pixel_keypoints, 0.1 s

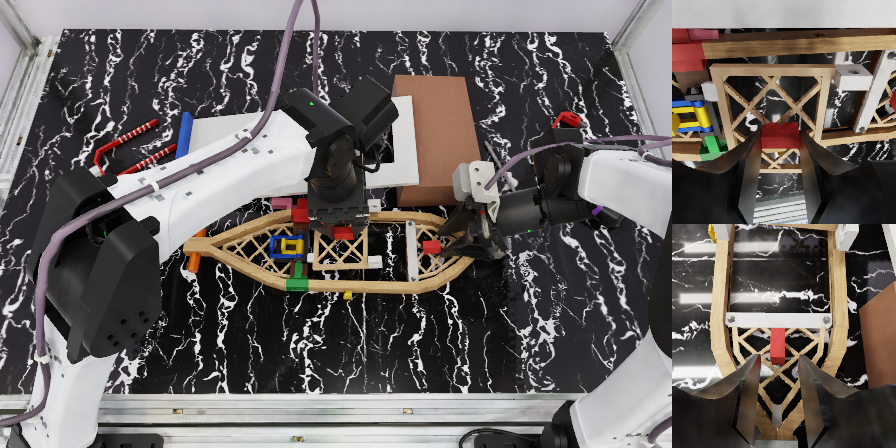R 165 25 743, -87 22 44, 0 -90 44, 30. L 11 6 729, 14 29 95, 99 -6 -13, 28. Camera 724, 1 -45 -89

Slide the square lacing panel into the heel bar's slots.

R683506511602551510600510508 L494464497518503498495505496
